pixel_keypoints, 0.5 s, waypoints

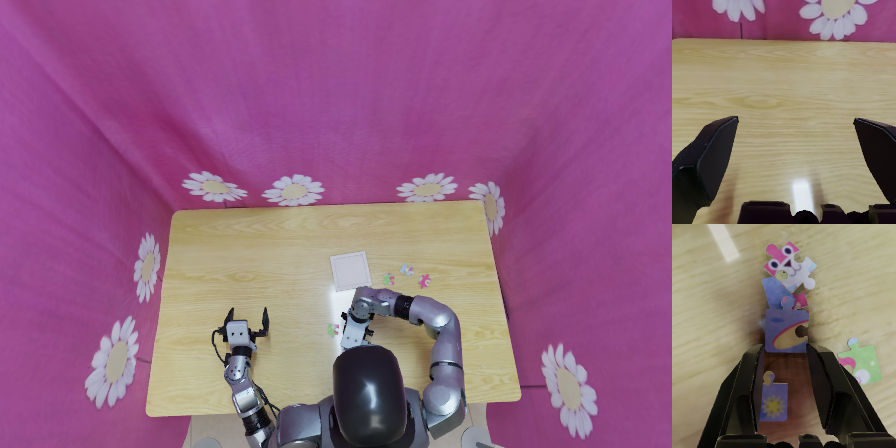R 46 320 1087, -15 77 62, -94 -31 16, 28. L -231 233 1046, 1 -75 66, 100 -1 -3, 82. Camera 1151, -1 -39 -92

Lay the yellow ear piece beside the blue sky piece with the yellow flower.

R551623491543667495530657493 L406695500433630500395630500
